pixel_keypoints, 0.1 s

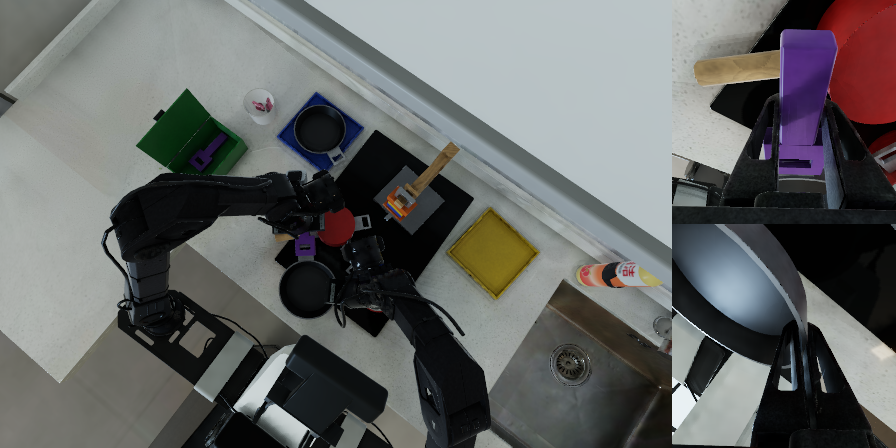R -1 160 809, -45 24 86, 89 21 41, 3. L -70 5 815, 8 16 98, 100 -6 -8, 22. Camera 900, 0 -17 -99

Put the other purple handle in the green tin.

R527602500497610501503612498 L458478500473493502464493500
